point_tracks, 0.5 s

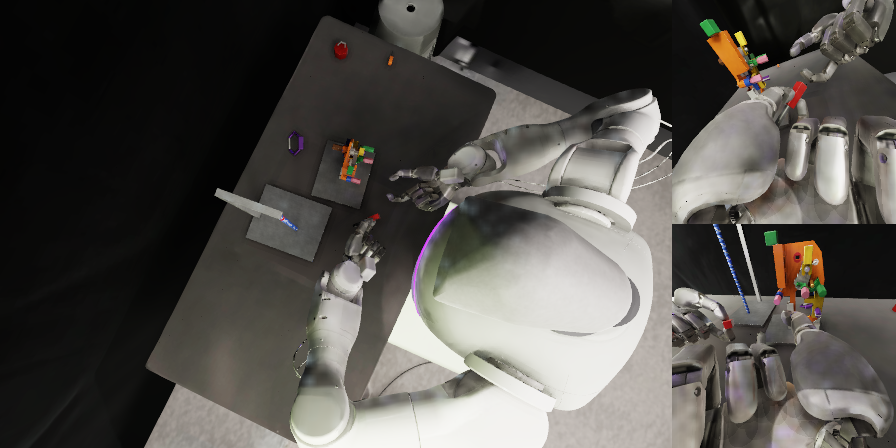R 152 -97 987, -99 2 -14, 5 -86 -51, 39, tips -55 -62 201, -52 -109 200, -29 -70 100, -9 -76 95, 8 -85 85. L 96 -10 995, 46 -89 0, 40 20 89, 11, tips -42 87 190, -40 104 190, -23 78 97, -4 79 90, 17 85 83. Camera 1089, 0 -9 -100
0: (434.9, 187.5, 1.003)
1: (391.0, 197.6, 1.002)
2: (393.9, 177.8, 0.972)
3: (-0.055, -0.062, 0.201)
4: (-0.052, -0.109, 0.200)
5: (-0.029, -0.070, 0.100)
6: (-0.009, -0.076, 0.095)
7: (0.008, -0.085, 0.085)
10: (351.0, 259.6, 0.995)
11: (373.2, 221.6, 1.009)
12: (369.6, 219.1, 0.981)
13: (-0.042, 0.087, 0.190)
14: (-0.040, 0.104, 0.190)
15: (-0.023, 0.078, 0.097)
16: (-0.004, 0.079, 0.090)
17: (0.017, 0.085, 0.083)

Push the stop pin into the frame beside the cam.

0: (435.3, 193.7, 1.008)
1: (392.4, 205.4, 0.999)
2: (394.5, 183.9, 0.976)
3: (-0.055, -0.063, 0.201)
10: (345.9, 252.2, 0.995)
11: (371.8, 216.3, 0.999)
12: (370.6, 215.3, 0.980)
14: (-0.041, 0.104, 0.190)
